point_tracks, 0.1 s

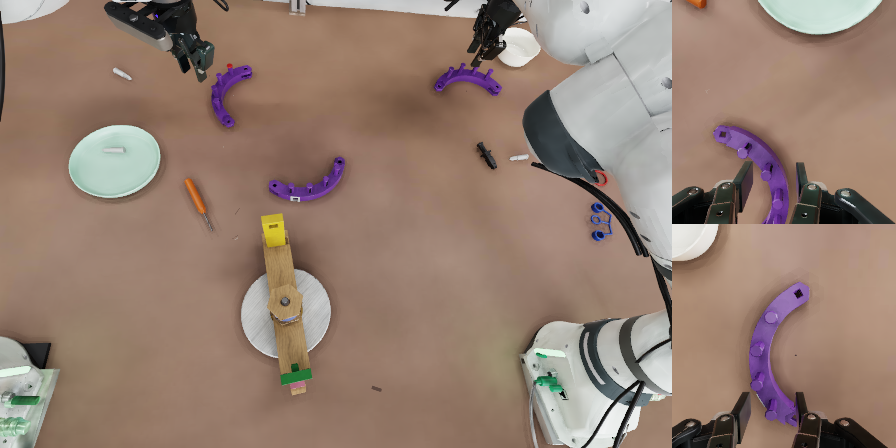R 353 -429 886, -14 37 92, 6 93 -36, 43. L -310 -333 754, -11 41 91, -87 -48 12, 41. Camera 706, 10 -39 -92
0: (501.4, 12.1, 0.775)
1: (471.7, 46.6, 0.897)
2: (476.8, 65.2, 0.874)
10: (176.3, 18.7, 0.645)
11: (182.0, 64.9, 0.757)
12: (205.0, 77.0, 0.750)

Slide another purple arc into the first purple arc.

0: (497.8, 16.0, 0.813)
1: (471.6, 50.0, 0.935)
2: (476.3, 67.1, 0.911)
10: (198.0, 20.2, 0.683)
11: (197.9, 65.7, 0.791)
12: (224.4, 71.7, 0.793)
